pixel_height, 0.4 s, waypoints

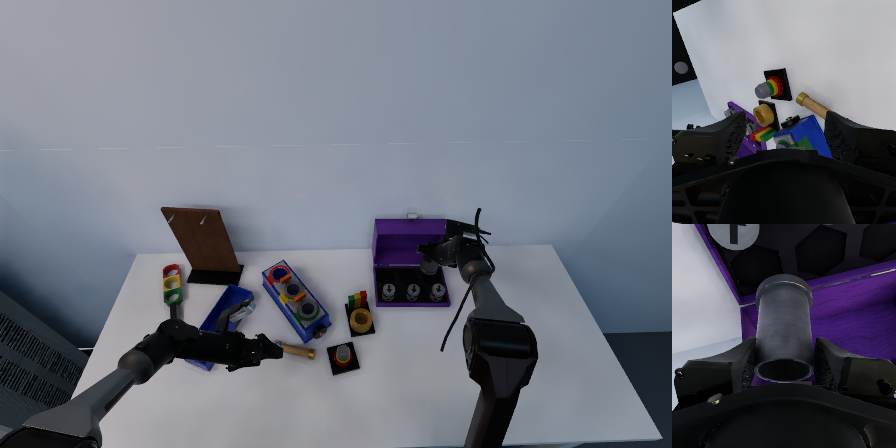R 286 789 587, -3 84 55, -97 -15 18, 44. L -155 768 293, 72 68 12, -69 72 6, 78. Camera 916, 0 74 67, 100 0 0

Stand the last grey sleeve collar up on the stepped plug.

R421262157493526560486 L267356148500500500501
